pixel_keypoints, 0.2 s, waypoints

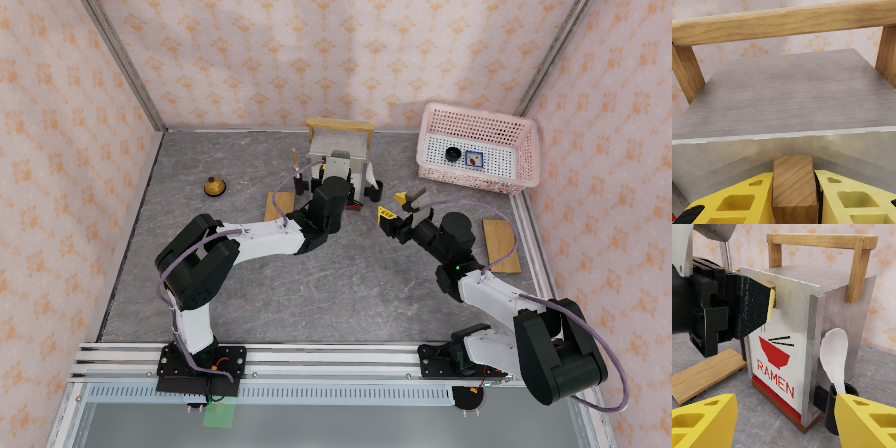R 128 -45 877, -65 -61 45, 76 -56 33, 50. L 1 -138 922, 10 -76 65, 99 13 -1, 19. Camera 939, 1 -50 -86

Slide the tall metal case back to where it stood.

R593519500542484499566458501 L495471510507418506495416507
